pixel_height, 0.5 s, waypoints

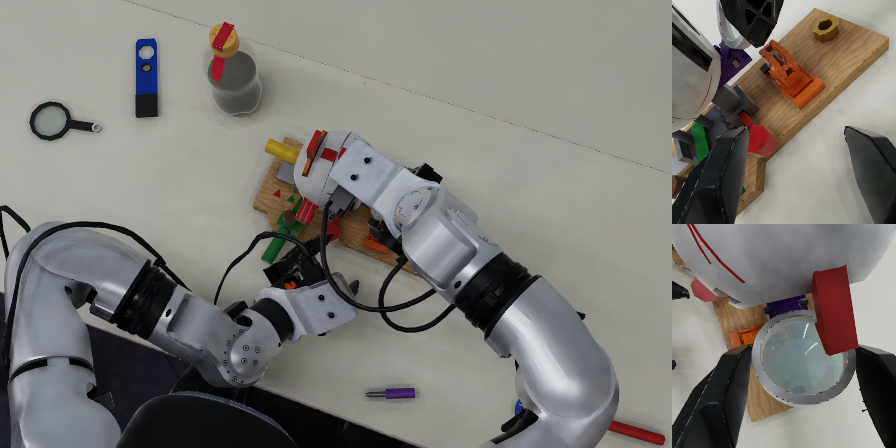R 63 850 250, -17 91 38, 60 -21 77, 54. L 3 893 191, 61 49 62, 46 41 -79, 54. Camera 941, 0 97 26, 100 0 0

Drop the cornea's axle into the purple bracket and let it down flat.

R399207081515500533459 L339265049500500500501
